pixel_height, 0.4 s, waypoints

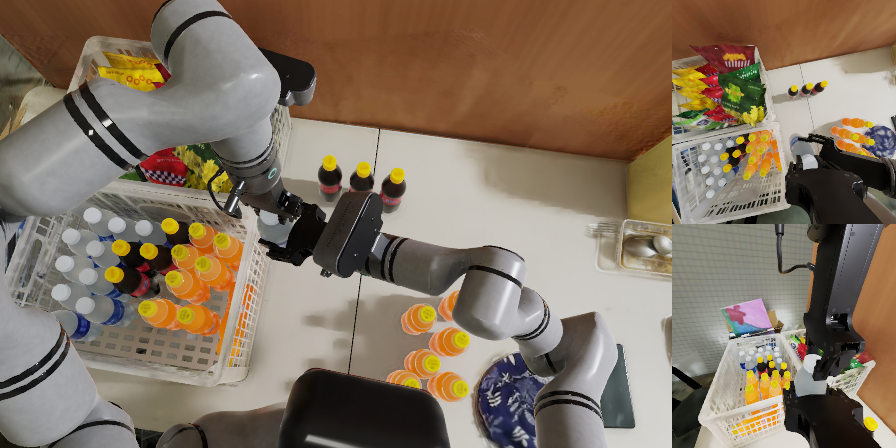R -84 642 196, -77 53 36, 43 1 90, 53. L -87 581 201, 0 100 0, 94 1 -35, 30. Camera 1008, 0 95 30, 100 0 0

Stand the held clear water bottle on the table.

R279228365500500500459 L271211426500500500513
